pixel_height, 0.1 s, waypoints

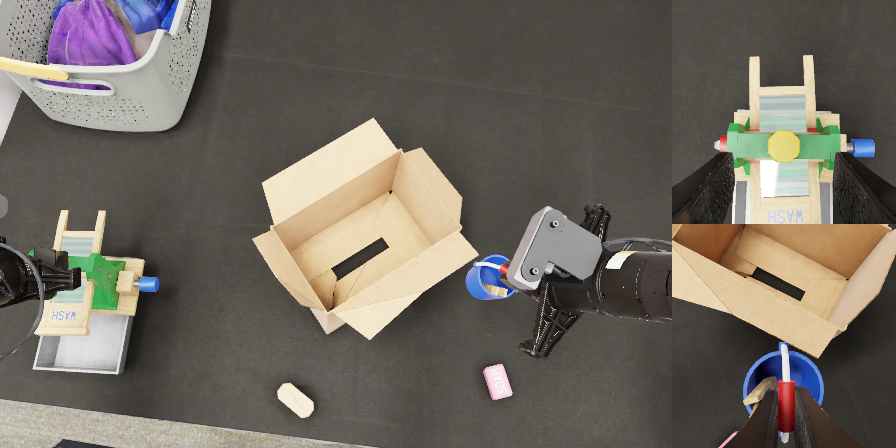R 192 610 179, -43 85 31, 50 -6 86, 7. L -344 645 207, 3 87 49, 100 -1 -5, 51. Camera 854, 0 93 36, 100 0 0

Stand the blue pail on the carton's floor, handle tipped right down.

R442235258476519524493 L035260209500500501501
